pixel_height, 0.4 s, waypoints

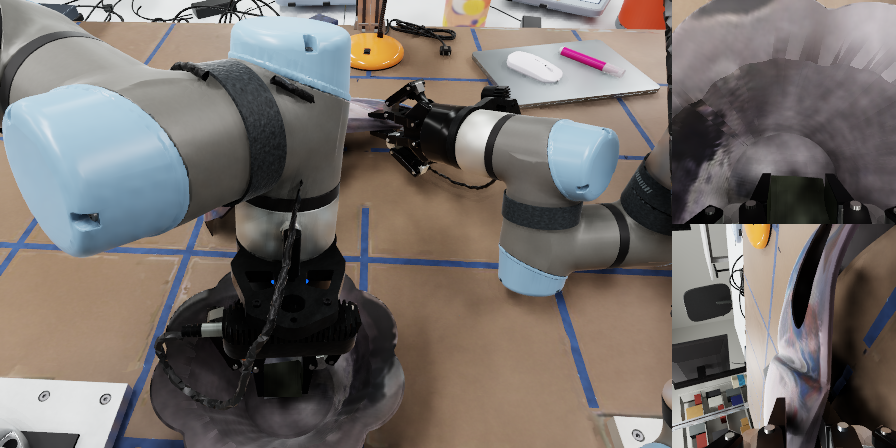R 61 394 572, -61 34 71, 13 93 -34, 22. L -56 431 190, -9 96 -27, -99 -12 -11, 38. Camera 481, -1 73 68, 100 1 0

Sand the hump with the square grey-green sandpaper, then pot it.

R378123087500500500478 L283381049500500500513
